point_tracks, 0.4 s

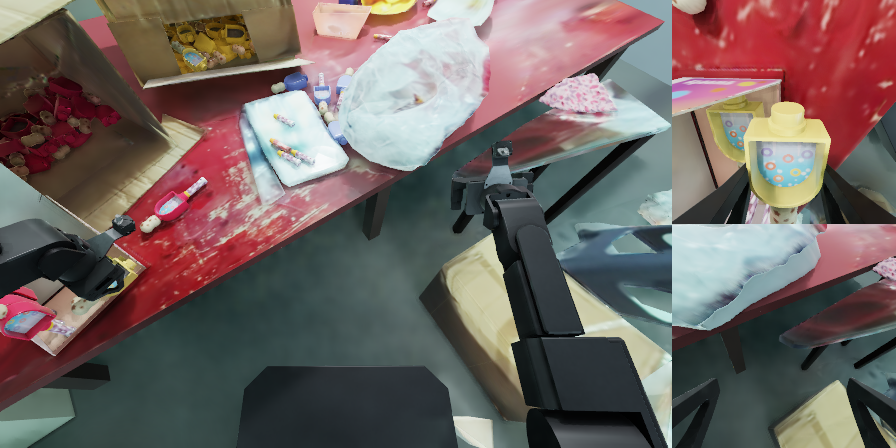R 308 -90 636, 11 -46 88, 99 -6 -16, 99. L -437 106 572, -12 43 89, 82 54 -16, 50. Base. Camera 618, -1 -51 -86
0: (502.0, 204.4, 0.531)
1: (451.5, 183.9, 0.645)
2: (510.8, 179.4, 0.627)
10: (64.5, 258.4, 0.465)
11: (121.0, 289.7, 0.567)
12: (95.4, 268.9, 0.578)
base: (0.000, 0.000, 0.000)

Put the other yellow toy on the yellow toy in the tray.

0: (502.0, 204.4, 0.531)
1: (451.6, 183.9, 0.646)
2: (510.8, 179.5, 0.627)
10: (44.7, 244.3, 0.474)
11: (102.8, 275.6, 0.577)
12: (79.3, 257.7, 0.586)
